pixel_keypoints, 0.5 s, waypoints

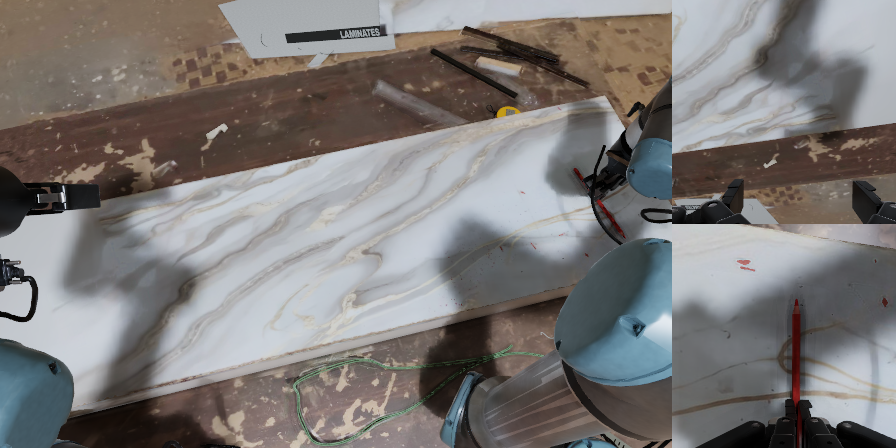R 503 -59 906, 2 42 90, -93 35 -14, 6. L -345 -32 587, 0 -8 100, -100 5 0, 88. Camera 934, -2 -42 -91

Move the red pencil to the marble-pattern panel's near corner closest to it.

R792405504763453503754458504
